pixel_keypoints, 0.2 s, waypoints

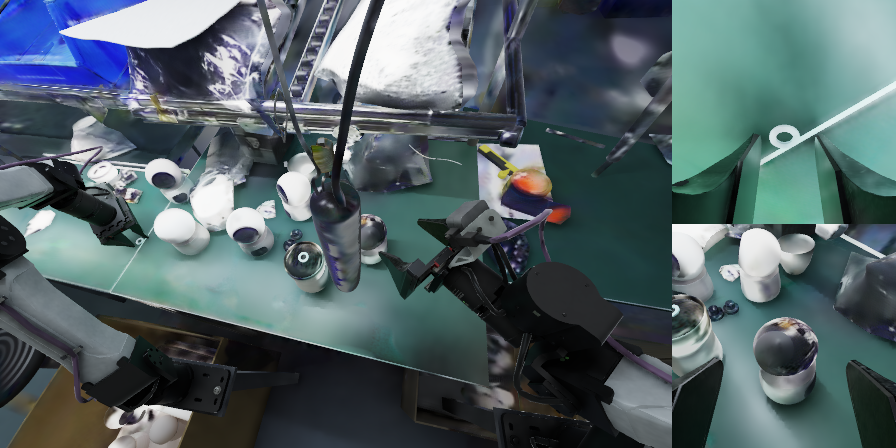R 114 25 423, -62 -62 48, 77 -58 25, 87. L -548 38 702, -1 35 93, 80 -56 22, 37. Camera 695, -11 -51 -86

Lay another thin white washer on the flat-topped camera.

R631604503545554503591495505 L266499504314512504291532502
